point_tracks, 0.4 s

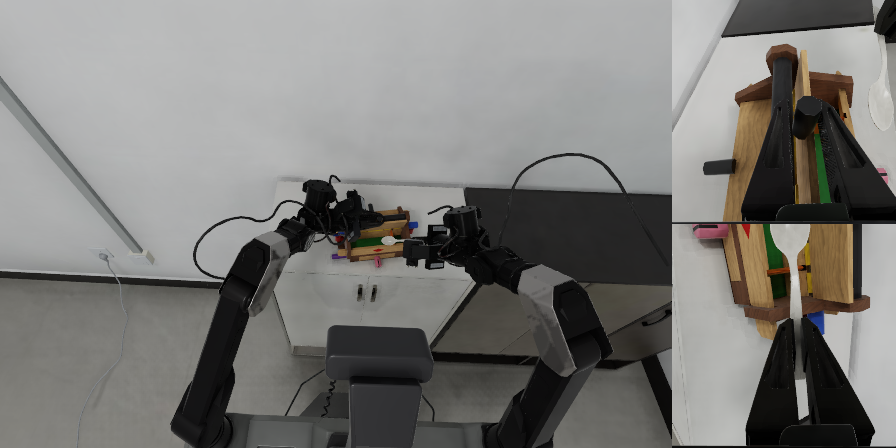R 197 43 927, -46 -12 88, 4 -99 -12, 8. L 108 -11 957, 94 -1 33, 14 92 -36, 17. Camera 927, 0 -56 -83
0: (451.3, 250.1, 0.822)
1: (415.5, 246.8, 0.929)
2: (416.2, 235.8, 0.926)
10: (333.7, 220.2, 0.918)
11: (379.7, 226.4, 0.951)
12: (377.0, 212.9, 0.964)

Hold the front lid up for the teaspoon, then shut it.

0: (434.2, 245.1, 0.836)
1: (399.9, 242.5, 0.941)
2: (399.4, 234.7, 0.938)
10: (333.8, 220.1, 0.918)
11: (379.7, 226.2, 0.951)
12: (377.1, 212.9, 0.964)
